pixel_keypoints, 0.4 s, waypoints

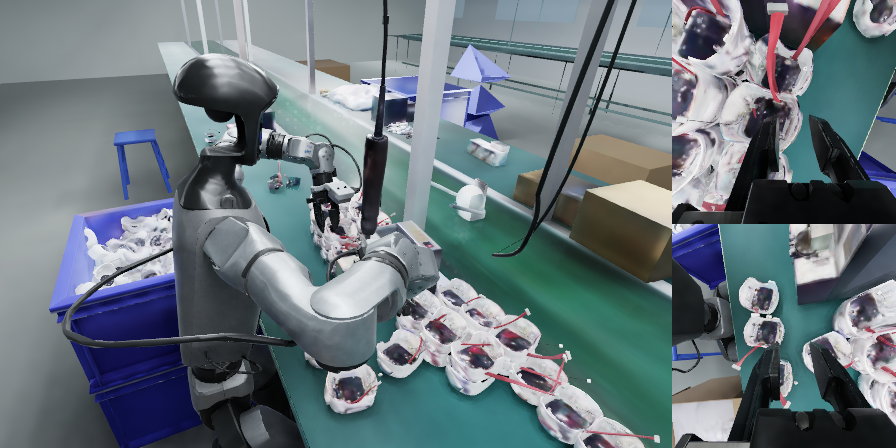R 60 143 665, -25 48 84, 96 2 27, 31. L -17 8 954, 13 98 18, -80 21 -57, 32. Camera 583, 0 -87 -50

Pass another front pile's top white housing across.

R559567508519608508551609506 L487435498489509508496506489
